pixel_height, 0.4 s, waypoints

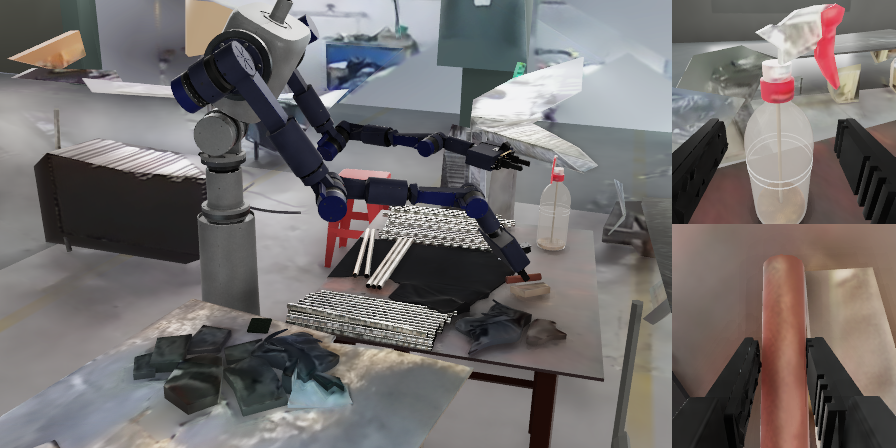R 484 805 1822, 56 82 12, 21 0 -98, 19. L 549 615 2189, 80 12 -59, -60 1 -80, 49. Base. Camera 850, 0 34 94, 100 0 0

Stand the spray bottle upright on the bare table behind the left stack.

R523277039500500500525 L509162237501499501501 B500500502
